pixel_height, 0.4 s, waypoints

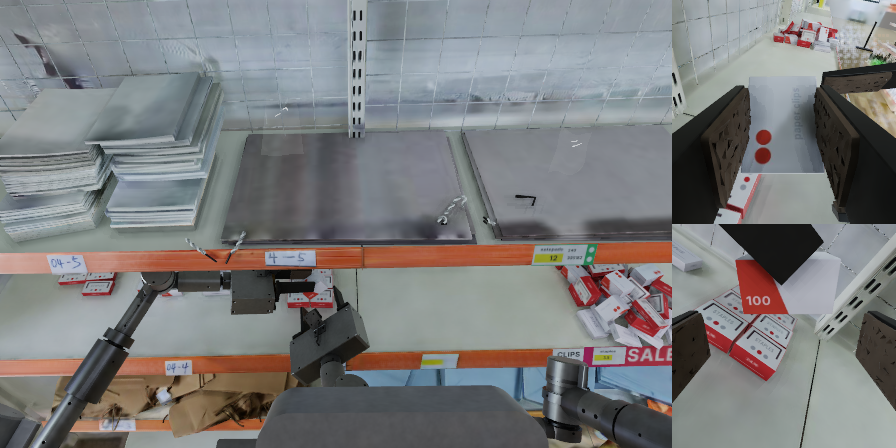R -54 810 522, -14 29 95, 82 -50 27, 77. L -84 784 565, 95 25 17, 21 -17 -96, 31. Camera 918, -2 73 68, 100 3 0

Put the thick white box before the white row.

R321304108500500500501 L307280135500500500493
